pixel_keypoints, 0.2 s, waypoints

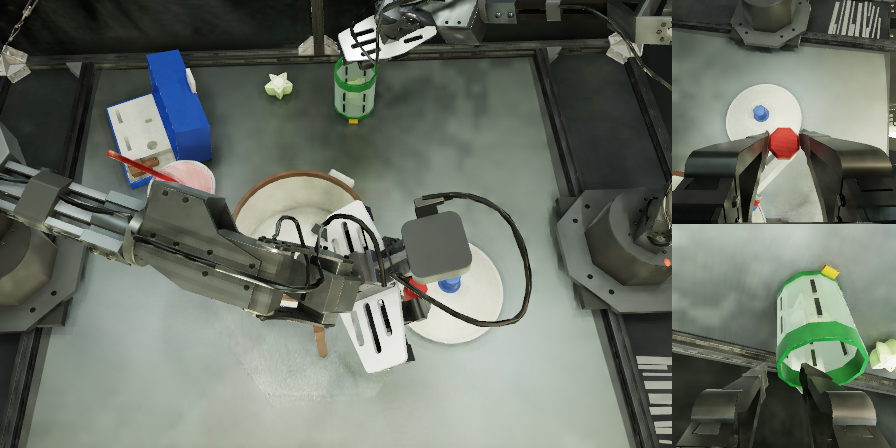R 58 -277 896, -20 0 98, -92 34 -19, 25. L 84 69 559, 65 13 75, 24 90 -37, 23. Camera 778, 0 -44 -90

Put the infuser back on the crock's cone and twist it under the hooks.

R558229513547260511526271513 L504598502581615508576588492
